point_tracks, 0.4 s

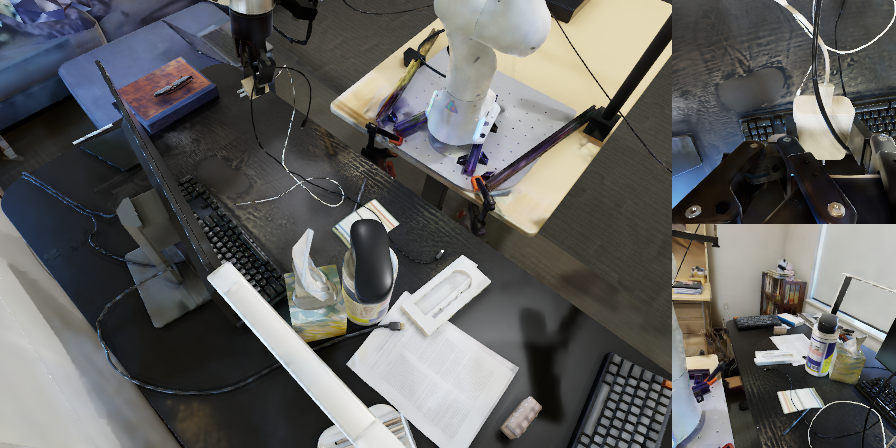R -166 -288 887, -11 56 82, 53 73 -43, 42. Camera 951, 0 -53 -85
0: (251.8, 28.3, 0.789)
1: (247.8, 74.2, 0.901)
2: (261.6, 92.2, 0.874)

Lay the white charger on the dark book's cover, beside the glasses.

0: (214.8, -1.6, 0.784)
1: (218.6, 53.4, 0.887)
2: (222.4, 59.9, 0.877)
